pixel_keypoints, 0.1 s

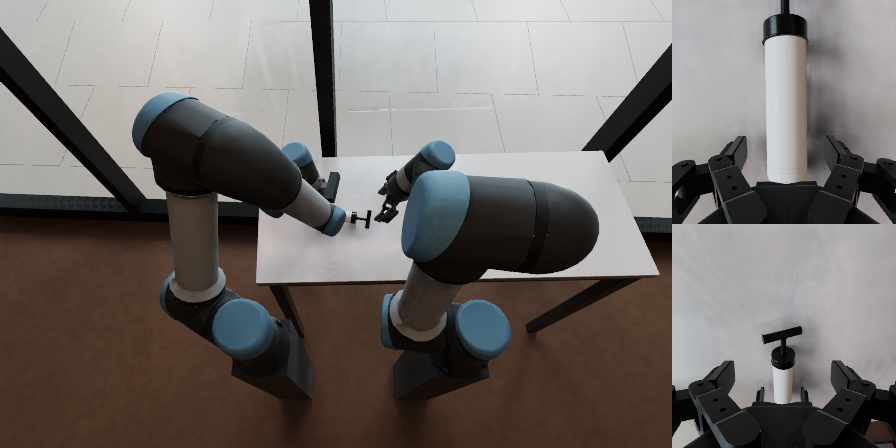R 128 -53 1128, -38 37 85, -18 87 -46, 85. L -40 -36 1229, 23 49 84, -19 87 -45, 68. Camera 1086, -2 -47 -88

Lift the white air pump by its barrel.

R565445500546451500541496500 L477452500485499502490468498
